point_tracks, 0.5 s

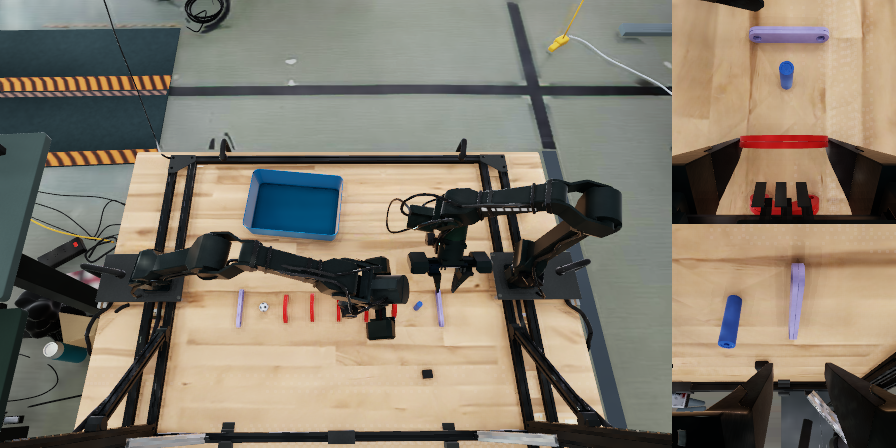R 262 155 969, 0 90 45, 100 -1 2, 32. L 133 191 982, 49 32 81, 3 92 -38, 71. Camera 1036, 1 -40 -92
0: (452.0, 245.0, 0.916)
1: (434.7, 288.8, 0.969)
2: (456.3, 288.6, 0.970)
10: (369.8, 293.9, 0.885)
11: (392.4, 322.0, 0.965)
12: (389.3, 284.4, 1.000)

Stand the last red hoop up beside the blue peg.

0: (452.0, 245.0, 0.916)
1: (434.7, 288.9, 0.969)
2: (456.4, 288.6, 0.970)
10: (371.6, 298.1, 0.909)
11: (392.5, 316.6, 0.997)
12: (391.5, 296.2, 1.015)
